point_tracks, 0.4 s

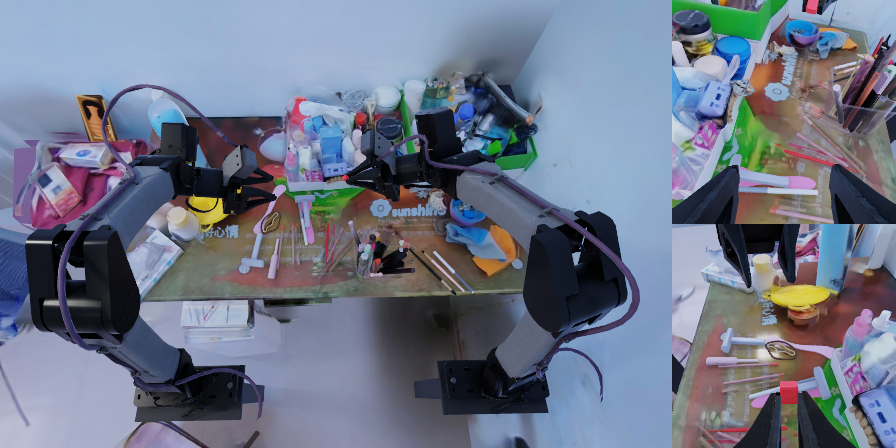R 34 -92 751, -93 11 36, 7 -89 45, 8. L -140 -75 770, 90 4 43, 20 84 -51, 46. Camera 854, 0 -42 -91
0: (412.9, 168.6, 0.708)
1: (352.7, 184.1, 0.745)
2: (353.4, 172.4, 0.758)
10: (206.8, 182.6, 0.719)
11: (269.9, 200.6, 0.753)
12: (266.4, 175.4, 0.787)

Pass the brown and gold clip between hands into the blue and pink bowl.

0: (444.1, 166.1, 0.693)
1: (386.8, 185.4, 0.758)
2: (387.7, 177.3, 0.767)
10: (203.0, 187.2, 0.708)
11: (264.6, 204.7, 0.768)
12: (255.5, 181.3, 0.802)
